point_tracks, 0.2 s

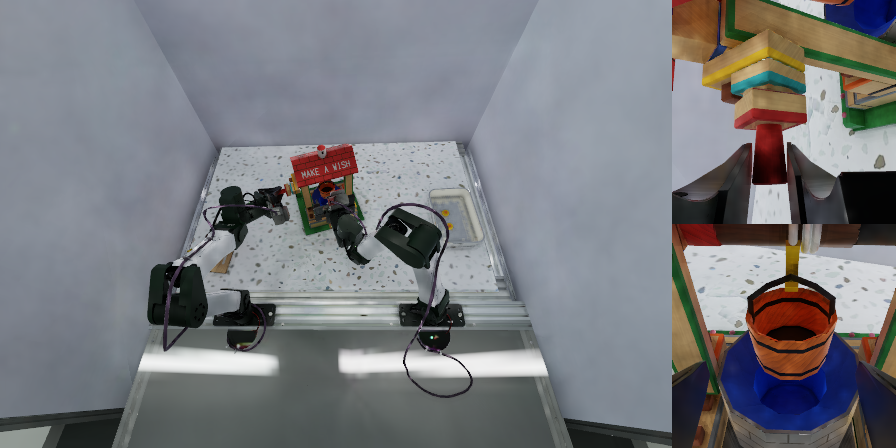R -22 -90 974, -30 -86 41, 95 -28 10, 85. L -189 -107 939, 73 -46 50, 18 84 51, 18. Camera 932, -5 -51 -86
0: (340.1, 227.9, 0.925)
1: (315.2, 202.4, 0.968)
2: (343.8, 194.2, 0.979)
10: (248.4, 207.7, 0.880)
11: (281.6, 197.4, 0.949)
12: (278.4, 187.4, 0.930)

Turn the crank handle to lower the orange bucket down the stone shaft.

0: (342.2, 233.0, 0.922)
1: (317.6, 207.3, 0.969)
2: (346.5, 199.1, 0.978)
10: (248.4, 207.7, 0.880)
11: (281.3, 196.5, 0.947)
12: (278.7, 188.2, 0.931)
